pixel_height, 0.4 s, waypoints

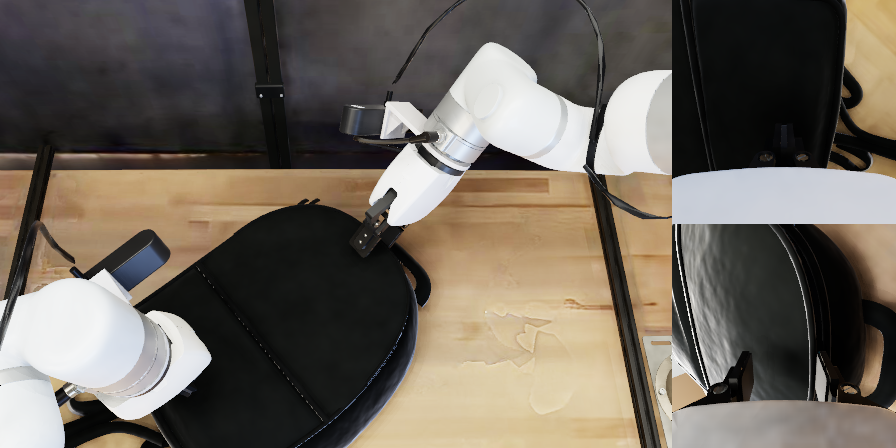R 55 823 378, -51 75 -42, 58 66 48, 51. L -176 782 176, 10 99 8, -77 12 -62, 0. Camera 950, 1 90 44, 100 -1 0

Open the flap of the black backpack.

R366230189492500509499 L183382167500500500500
